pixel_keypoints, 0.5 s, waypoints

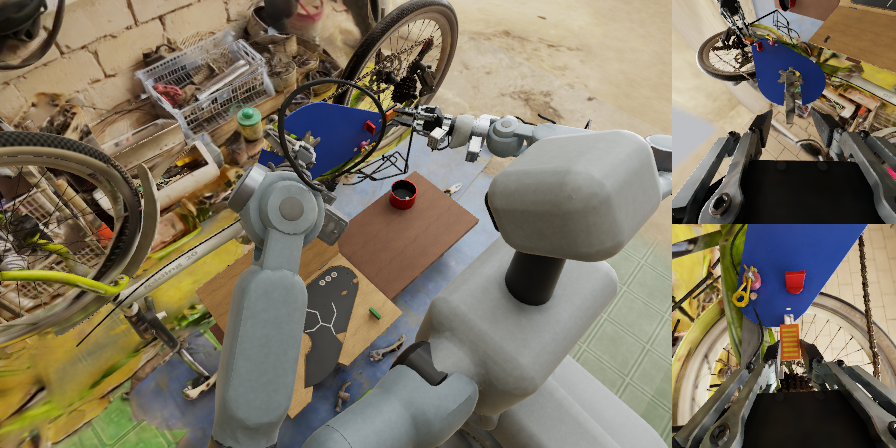R 165 -300 1189, -95 -27 18, -1 -54 -84, 28. L -79 -110 775, -6 -34 94, -59 77 24, 54. Camera 1436, 0 -55 -84

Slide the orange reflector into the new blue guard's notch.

R601354497557344487558335507 L454432500444435501469381499
